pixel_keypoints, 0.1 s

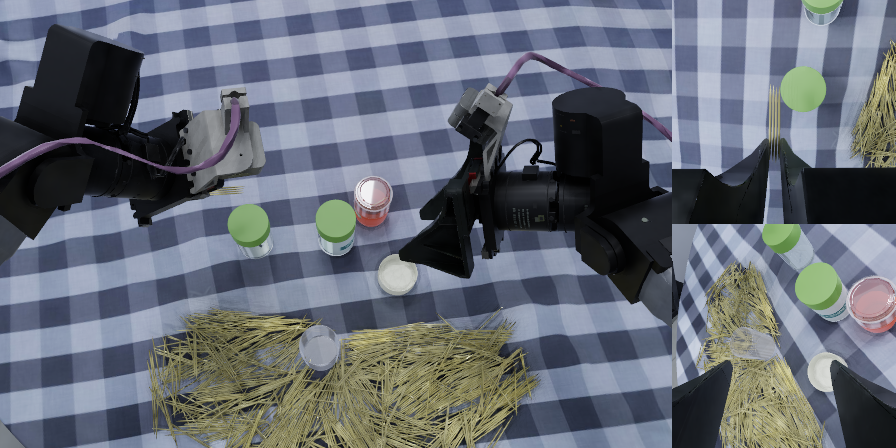R 90 5 635, -89 -2 46, 39 -57 73, 73. L -144 -39 635, 56 2 83, 21 96 -17, 8. Camera 757, -1 -34 -94

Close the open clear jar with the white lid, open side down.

R692554558576599597600492555 L298452449382490474383457469
